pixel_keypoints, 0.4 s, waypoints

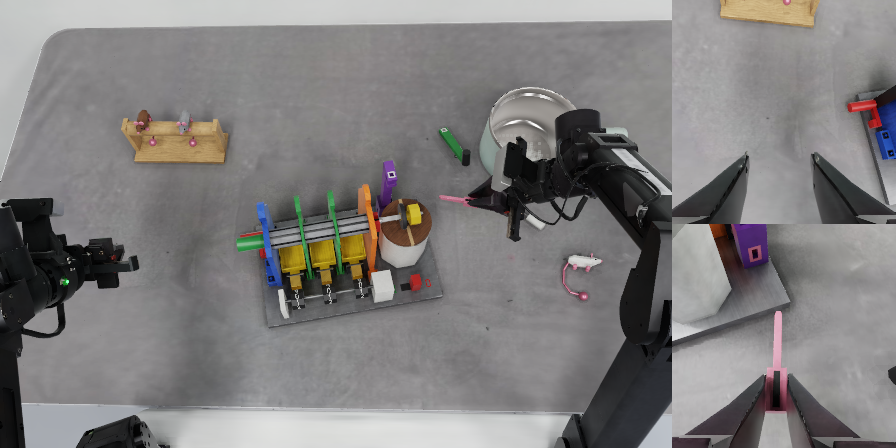R 230 -40 888, -65 17 74, 21 -89 40, 11. L -305 38 709, 13 -21 97, 99 -6 -14, 33. Camera 866, -3 -41 -91

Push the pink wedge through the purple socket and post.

R675410531612460518611444513 L211585500290541500249544500
